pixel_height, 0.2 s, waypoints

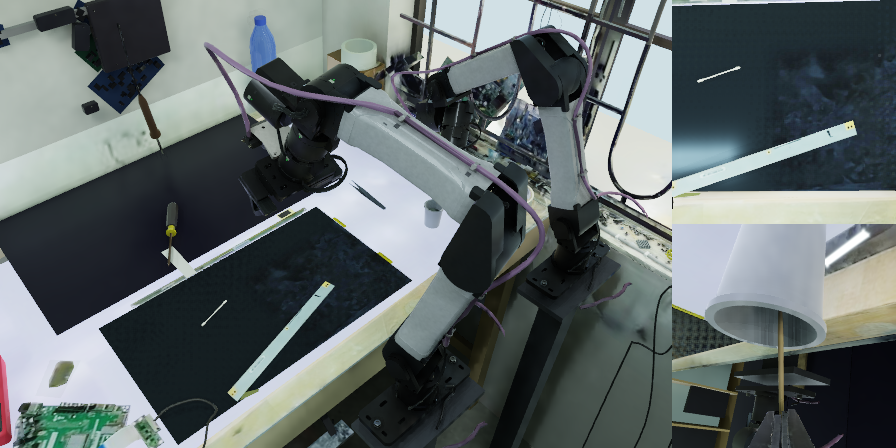R 218 779 942, -20 71 -68, 98 16 -12, 0. L -82 575 698, -30 89 34, 76 1 65, 90. Camera 870, 0 67 74, 100 0 0

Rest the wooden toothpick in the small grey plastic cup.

R442200079501499500500
